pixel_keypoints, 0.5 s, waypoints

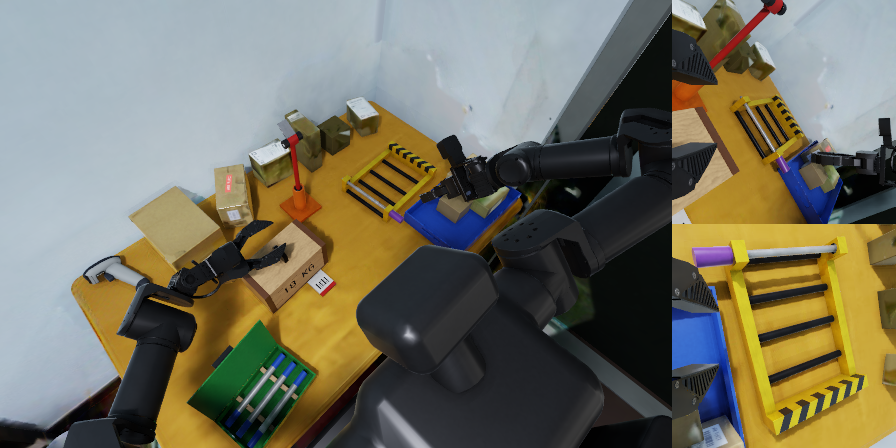R 290 -91 1140, -28 13 95, 84 -44 31, 50. L -152 29 927, 60 -41 68, 52 85 6, 56. Camera 1002, 0 -56 -83

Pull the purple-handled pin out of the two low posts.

R591464483561487478573469482 L429500555461462545437445550
